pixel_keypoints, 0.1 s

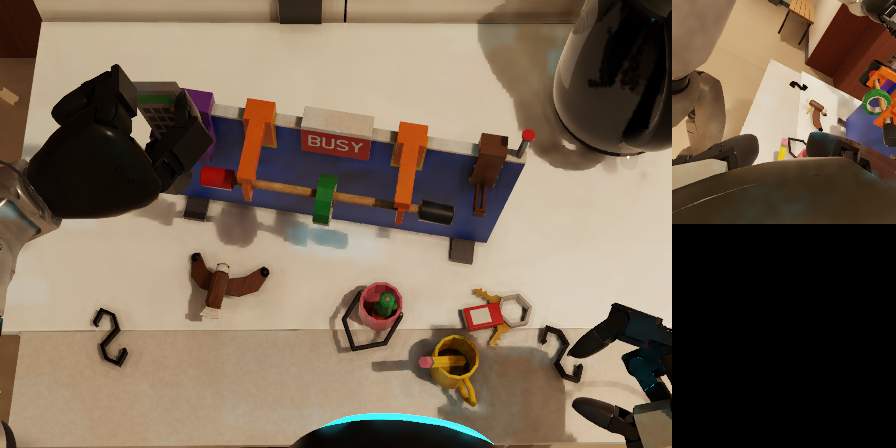R 200 126 697, -95 9 29, -11 -99 -5, 33, tips -30 63 127, -28 104 123, -56 44 54. L -151 -102 706, 21 -74 65, 97 5 -25, 42, tips 8 60 132, 5 110 136, 43 41 59. Camera 871, 2 -40 -92

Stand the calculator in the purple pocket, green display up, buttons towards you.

R881718500744771500739684500t500500500i500500500 L265471512344308504292306500i500500500m500500500
